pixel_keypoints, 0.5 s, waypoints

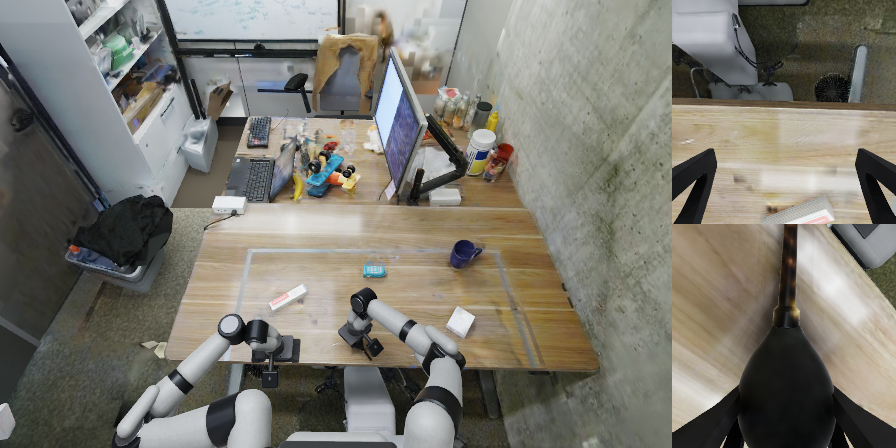R 63 397 1242, -1 64 77, -74 51 -44, 43. L -169 401 1078, 4 63 77, -100 2 4, 89. Camera 1236, 1 -64 -77

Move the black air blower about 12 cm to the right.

R519650501522665499512680502
